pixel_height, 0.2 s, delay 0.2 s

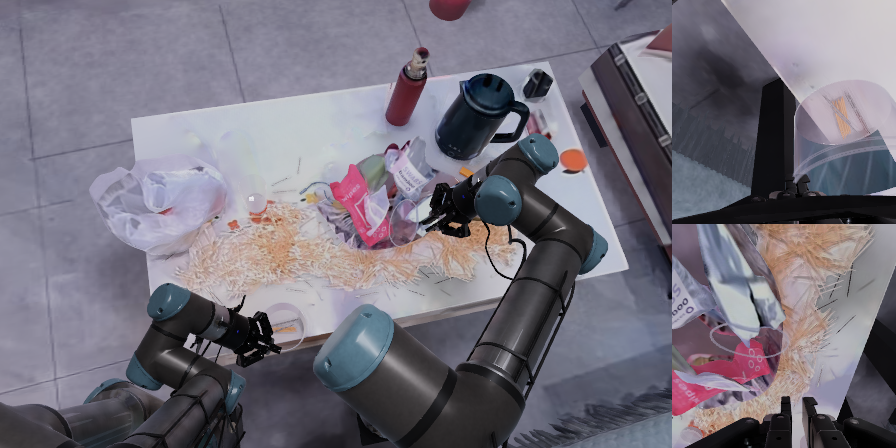R 302 997 346, -40 91 -15, 35 0 -94, 13. L -46 1153 81, 67 71 -23, 34 -1 94, 4. Camera 1236, 8 94 32, 100 -9 0

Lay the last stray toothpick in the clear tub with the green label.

R431225239500500500499 L274349089499500500522
